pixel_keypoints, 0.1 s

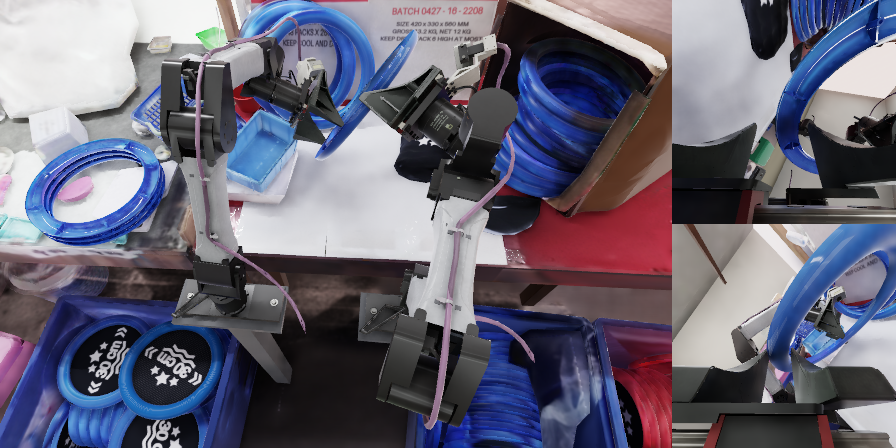R 59 -197 597, -68 -67 29, 40 -2 92, 34. L -12 -208 836, 89 32 33, 42 -29 -86, 82. Camera 762, -3 -53 -84

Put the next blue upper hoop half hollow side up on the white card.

R594384500536312527539318475 L445327487506342489486379494
